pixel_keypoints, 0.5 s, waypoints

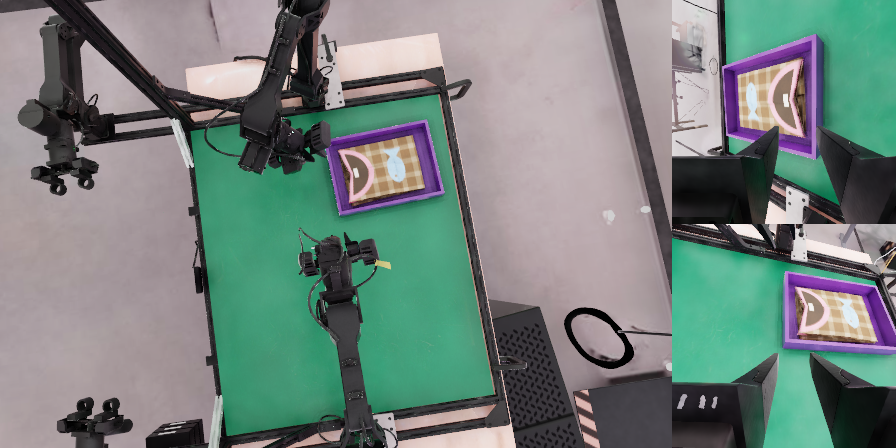R 7 35 1053, 0 -64 77, 96 -21 -17, 28. L -47 -170 1090, 59 26 76, -80 22 55, 33. Camera 1214, -1 -12 -99

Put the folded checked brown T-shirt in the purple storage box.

R503575500493524501513517499 L444370493468405496487395493
